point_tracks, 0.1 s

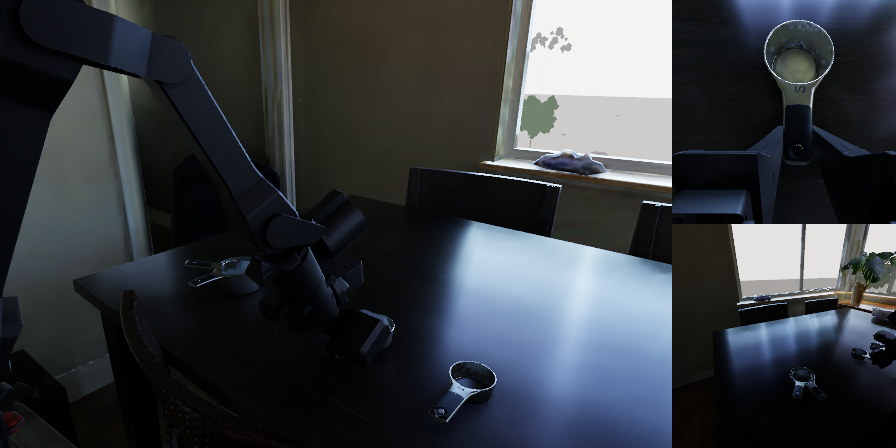R 1 173 630, 31 72 62, 75 21 -62, 21. Camera 405, 0 -95 -32
0: (306.7, 294.7, 0.556)
1: (326.3, 342.2, 0.643)
2: (348.2, 353.4, 0.617)

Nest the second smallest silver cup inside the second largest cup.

0: (306.3, 282.7, 0.556)
1: (328.1, 332.9, 0.640)
2: (344.9, 340.9, 0.621)
